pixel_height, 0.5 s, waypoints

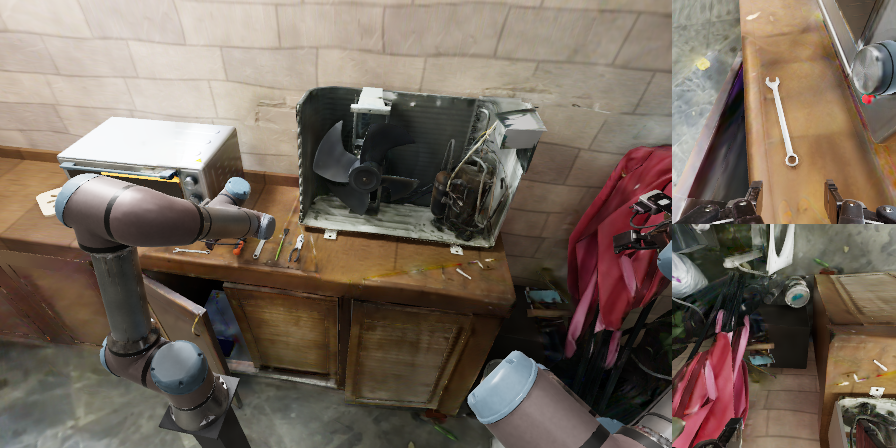R 692 647 592, 11 87 48, -98 2 18, 88. L -441 999 957, -45 89 9, 32 7 95, 53. Camera 1069, 0 69 73, 100 0 0

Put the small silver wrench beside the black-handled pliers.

R637251422500500500501 L206243054510475508501
